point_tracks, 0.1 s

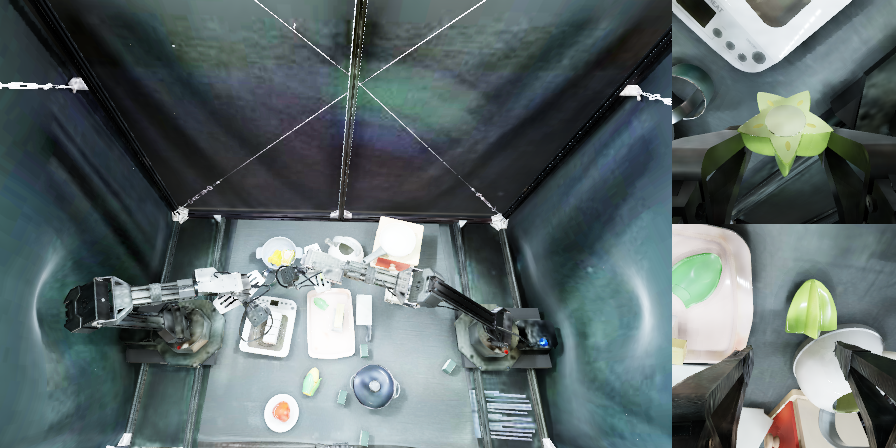R -36 164 1243, 12 32 94, -27 -90 34, 61. L -296 217 1167, -16 34 93, -75 57 -34, 37. Camera 1259, 3 -45 -89
0: (319.3, 266.0, 1.130)
1: (328.4, 285.6, 1.229)
2: (321.8, 262.3, 1.257)
10: (237.0, 287.4, 1.055)
11: (232.2, 300.4, 1.157)
12: (247.7, 288.6, 1.176)

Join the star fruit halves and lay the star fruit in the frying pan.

0: (319.6, 263.9, 1.135)
1: (328.3, 283.8, 1.234)
2: (321.9, 260.4, 1.262)
10: (237.0, 287.4, 1.055)
11: (233.7, 299.3, 1.159)
12: (246.3, 289.7, 1.174)
